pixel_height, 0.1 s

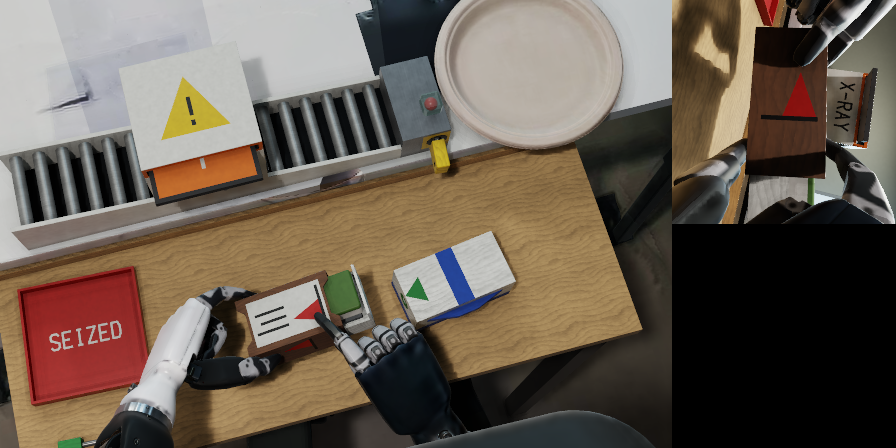R -11 1080 244, -70 24 67, -24 -97 10, 50, tips -16 77 179, -17 144 189, -23 86 125, -40 84 125, -57 84 117. L -76 1081 246, 90 35 27, -33 12 94, 63, tips 21 82 170, 21 164 175, 26 105 118, 46 107 114, 62 108 107. Camera 1121, 0 95 32, 100 0 0

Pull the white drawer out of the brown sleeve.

R325330041500500500524t498494500i499509499 L263329040500500500454
